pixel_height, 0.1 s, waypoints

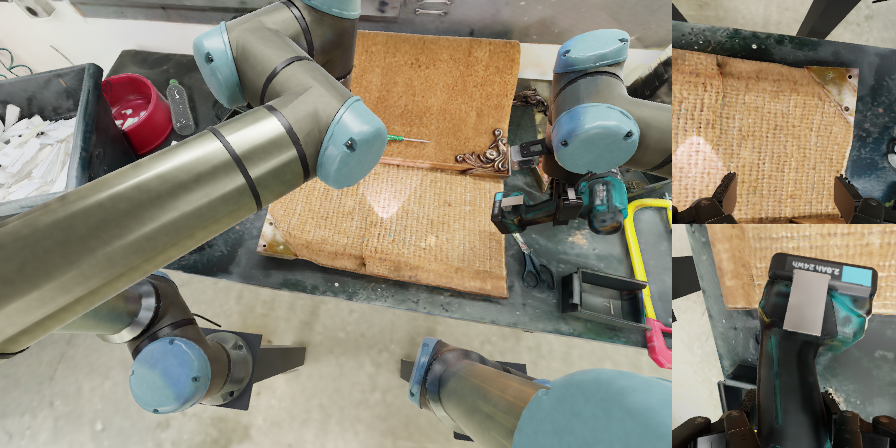R 420 564 255, 32 89 -33, 23 26 94, 53. L -49 499 349, -10 99 -3, -99 -9 11, 78. Camera 766, -5 92 38, 100 5 0

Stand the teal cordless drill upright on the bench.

R576209205492504479460 L314157278504500499509
